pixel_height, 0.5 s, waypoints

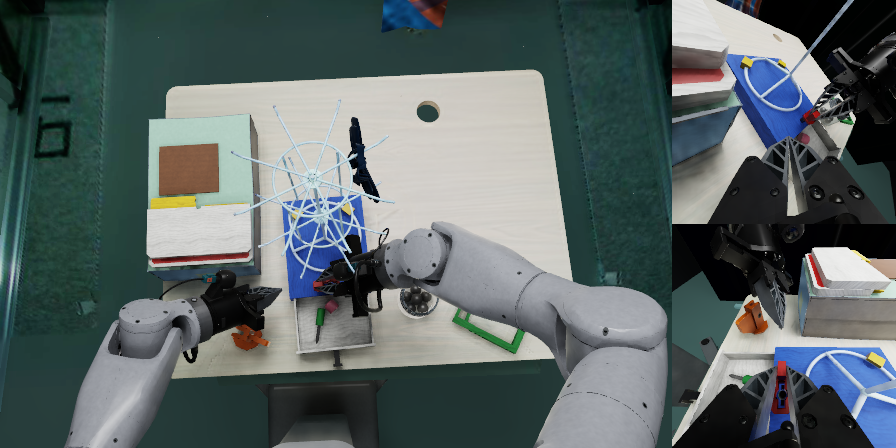R -28 1074 146, -74 67 -7, -9 1 100, 9. L -107 1080 128, 73 59 35, 68 -56 -48, 0. Camera 1163, 0 97 23, 100 0 0

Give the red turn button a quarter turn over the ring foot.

R319284090502498503491 L277295083
